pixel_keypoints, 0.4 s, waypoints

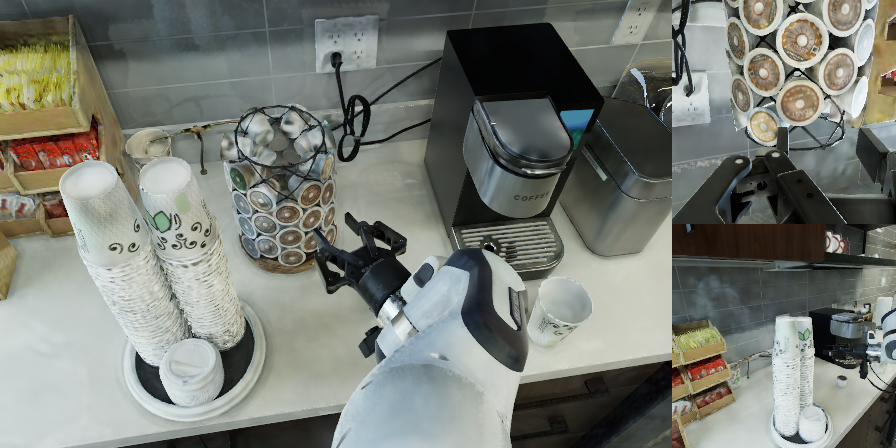R -3 7 825, -55 -60 58, -84 42 -35, 54. Camera 865, 0 -63 -78

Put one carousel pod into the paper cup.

R544578509518489508480516511
